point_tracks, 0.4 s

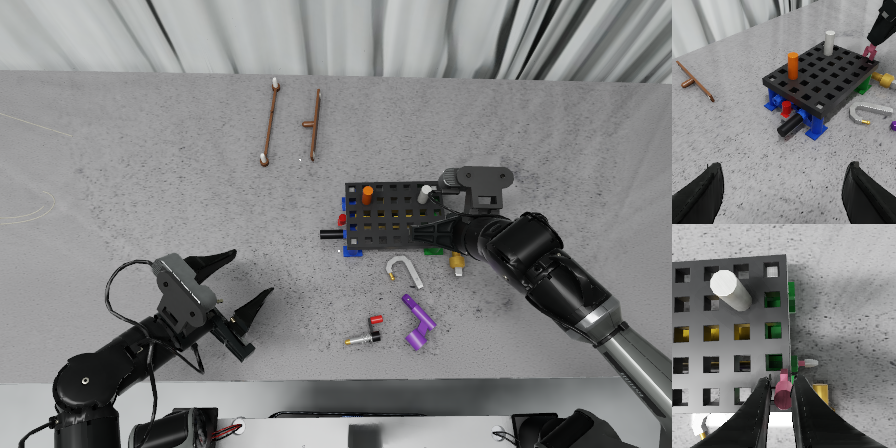R 184 3 680, -6 -13 99, 100 0 6, 10. L -123 71 596, 64 -49 60, 71 67 -21, 67. Camera 740, 0 -37 -93
0: (484.5, 238.6, 0.561)
1: (444.5, 226.1, 0.679)
2: (463.1, 226.2, 0.681)
10: (171.1, 331.3, 0.524)
11: (268.2, 298.2, 0.587)
12: (225.6, 254.0, 0.605)

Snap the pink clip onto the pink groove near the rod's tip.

0: (483.1, 238.0, 0.575)
1: (451.3, 223.9, 0.694)
2: (463.8, 223.4, 0.694)
10: (171.2, 331.3, 0.524)
11: (268.5, 298.4, 0.586)
12: (225.6, 253.8, 0.605)
